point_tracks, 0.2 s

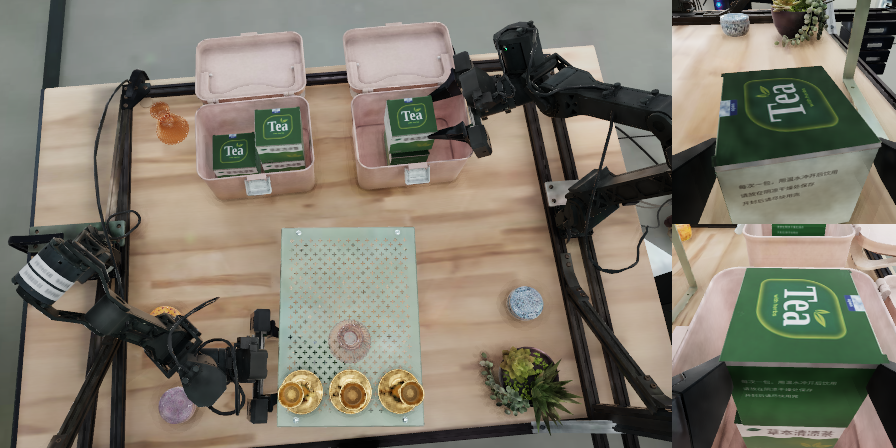R 177 -196 968, -89 22 39, -11 -95 29, 66. L -61 248 926, 96 7 28, 1 96 -29, 79. Camera 1020, -1 -28 -96
0: (498.7, 96.4, 0.921)
1: (436.1, 138.3, 0.955)
2: (428.5, 96.4, 0.980)
10: (232.0, 365.6, 0.893)
11: (301.0, 395.2, 0.912)
12: (301.5, 336.6, 0.941)

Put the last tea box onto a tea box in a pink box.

0: (498.3, 97.3, 0.925)
1: (435.8, 136.7, 0.960)
2: (428.9, 100.1, 0.983)
10: (233.9, 366.2, 0.894)
11: (303.0, 396.0, 0.913)
12: (303.2, 336.7, 0.941)
